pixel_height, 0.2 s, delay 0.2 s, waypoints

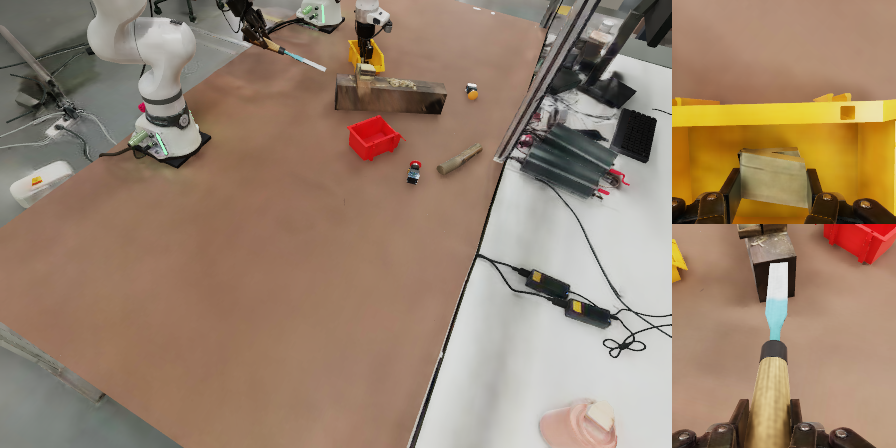R -202 668 1282, 55 83 -11, -19 0 -98, 33. L 177 842 1517, 8 100 2, 26 0 -96, 49. Camera 870, 5 80 60, 100 -6 0

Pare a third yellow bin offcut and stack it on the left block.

R266043202500500500467 L365057044500500500460
